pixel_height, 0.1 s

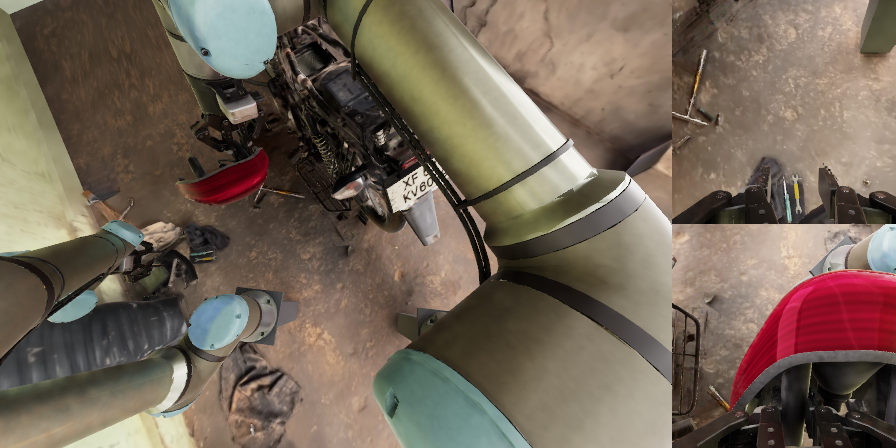R -223 379 298, -19 97 -15, -75 -24 -62, 20. L -646 718 138, 18 95 25, -1 25 -97, 42. Camera 1220, -5 94 33, 100 5 0

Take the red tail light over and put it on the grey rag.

R240153842500500500480 L160239547502517498499
